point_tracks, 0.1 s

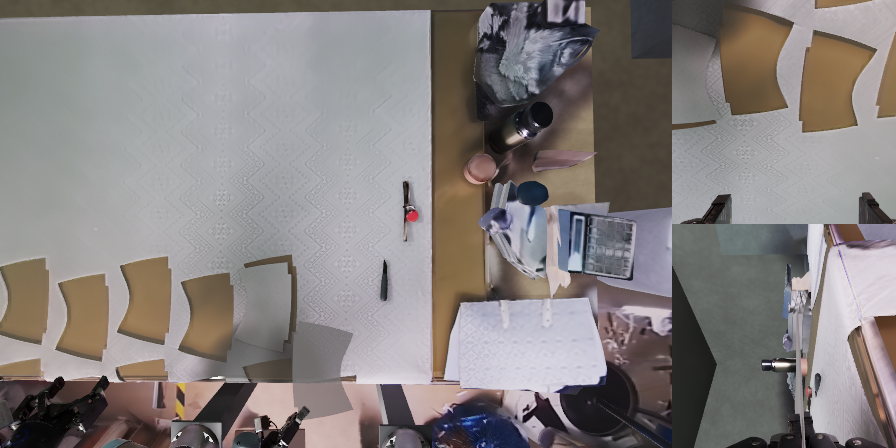R -94 556 1063, 65 -76 0, 4 3 100, 3. L -515 316 733, 3 -45 89, -100 2 4, 88. Camera 1150, -3 -3 -100
0: (278.1, 442.3, 1.063)
1: (303.7, 413.4, 1.051)
2: (304.7, 409.6, 1.074)
10: (39.2, 436.4, 0.626)
11: (58.8, 378.8, 0.735)
12: (109.8, 378.8, 0.730)

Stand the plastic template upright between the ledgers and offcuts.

0: (277.2, 440.5, 1.056)
1: (304.1, 411.7, 1.048)
2: (304.9, 408.5, 1.068)
